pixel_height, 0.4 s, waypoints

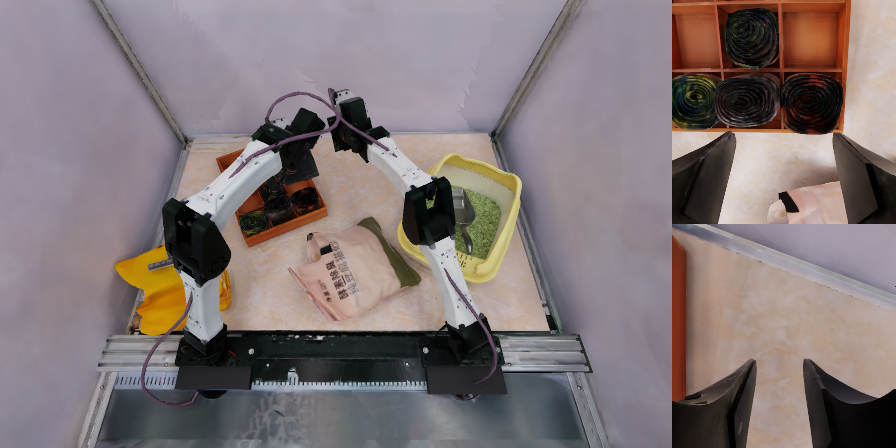R -8 743 737, -30 55 78, 93 -1 36, 39. L -149 685 534, -26 80 53, 92 4 40, 77. Camera 874, -3 87 50, 100 4 0

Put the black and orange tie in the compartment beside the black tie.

R342139130500500500501 L286177201502499499499
